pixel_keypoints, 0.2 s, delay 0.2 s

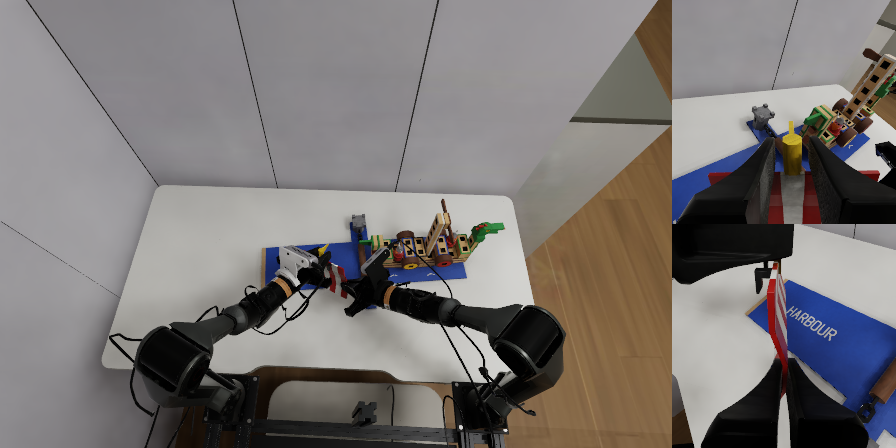R 27 157 992, -73 -9 68, 62 -52 59, 3. L -35 75 971, 62 -50 60, 78 31 -55, 26. Camera 1089, 0 -48 -88

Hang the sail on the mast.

R548606500509594502512588498 L443599477486562476470550481
